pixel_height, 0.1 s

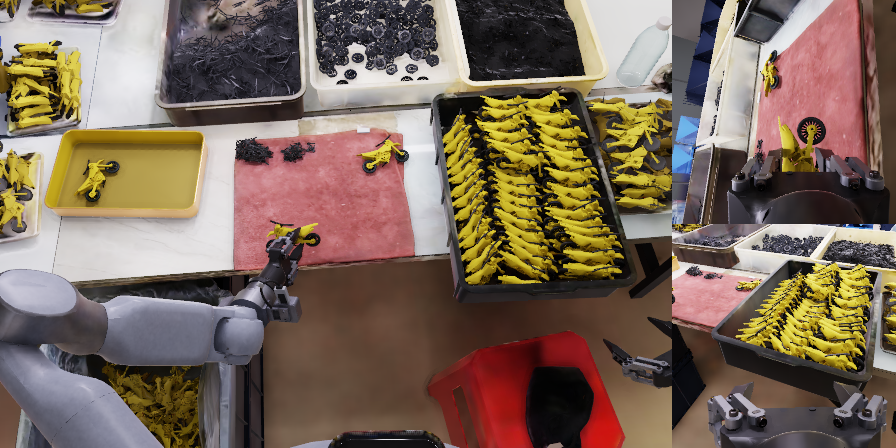R 469 938 283, -33 59 74, 91 0 41, 90. L -99 1080 530, 32 45 84, 12 86 -50, 37. Camera 1145, -2 89 46, 100 2 0

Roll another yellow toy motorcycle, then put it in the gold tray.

L310241061510501502463
